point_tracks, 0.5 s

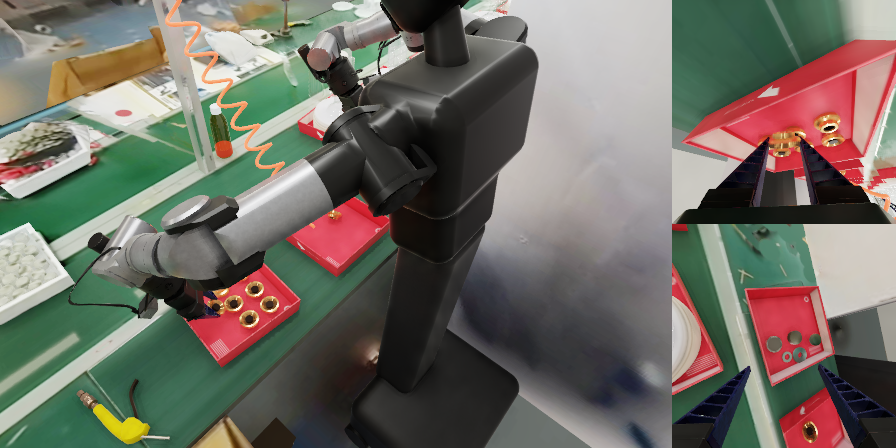R 114 -293 1355, 56 61 56, 51 29 -81, 100. L -285 196 1029, 35 53 77, -29 -72 63, 45. Camera 942, 2 -68 -73
0: (351.8, 99.7, 1.287)
1: (362.1, 127.5, 1.403)
2: (384.2, 131.7, 1.306)
10: (183.2, 285.8, 0.936)
11: (213.3, 296.0, 1.049)
12: (216.4, 319.1, 1.008)

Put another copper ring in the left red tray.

0: (351.8, 99.7, 1.287)
1: (361.9, 127.5, 1.404)
2: (384.2, 131.7, 1.306)
10: (178.8, 295.5, 0.944)
11: (208.3, 302.5, 1.061)
12: (212.7, 330.1, 1.013)
